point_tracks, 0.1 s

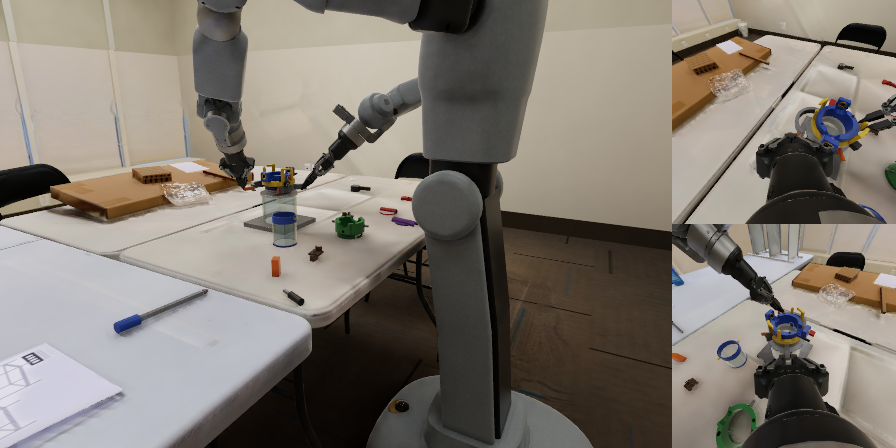R -94 -109 1247, -70 69 18, -4 -29 96, 12. L -261 -103 1233, 1 54 84, 100 0 -1, 0. Camera 371, 0 -96 -29
0: (332.4, 156.0, 1.225)
1: (303.2, 187.2, 1.231)
2: (303.5, 184.9, 1.262)
10: (235.8, 159.5, 1.132)
11: (247.8, 187.7, 1.233)
12: (240.8, 187.7, 1.233)

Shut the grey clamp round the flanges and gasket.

0: (332.5, 156.0, 1.225)
1: (303.3, 186.7, 1.237)
2: (303.5, 185.3, 1.256)
10: (237.5, 159.2, 1.123)
11: (249.3, 187.6, 1.223)
12: (242.2, 187.6, 1.224)
